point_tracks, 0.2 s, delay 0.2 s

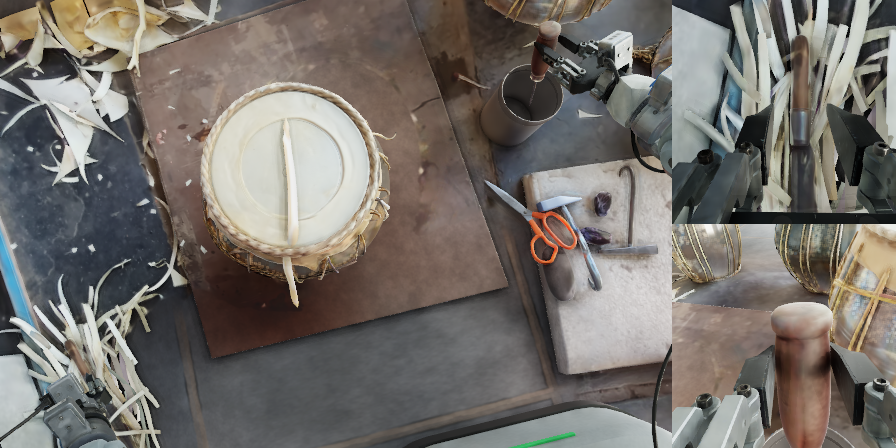R 365 -317 852, -52 -69 51, 83 -55 9, 35. L -490 301 939, -52 -19 83, 78 -50 37, 35. Camera 1081, 0 -16 -99
0: (602.3, 78.1, 0.792)
1: (534.7, 49.1, 0.850)
2: (559.9, 32.5, 0.855)
10: (84.4, 414.2, 0.839)
11: (92.4, 373.3, 0.949)
12: (64.3, 391.2, 0.929)

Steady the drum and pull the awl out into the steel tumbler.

0: (576.9, 100.0, 0.879)
1: (524.9, 67.7, 0.941)
2: (533.2, 62.2, 0.942)
10: (83.3, 415.0, 0.838)
11: (91.3, 374.2, 0.948)
12: (63.1, 392.3, 0.928)
